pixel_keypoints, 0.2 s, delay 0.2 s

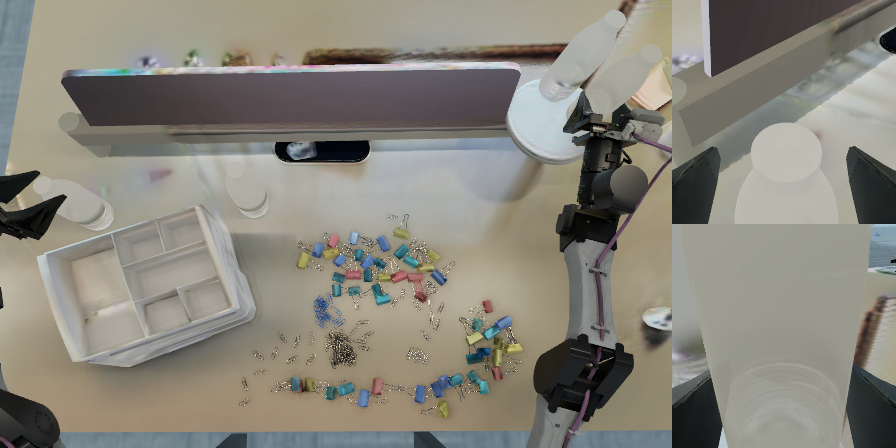R 479 -225 860, 17 -99 2, 99 17 -3, 59. L -513 -65 835, 64 -74 20, 77 62 -15, 66. Camera 1002, 1 -24 -97

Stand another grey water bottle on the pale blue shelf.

R748421483741317483775326483 L157521500226466500195424499
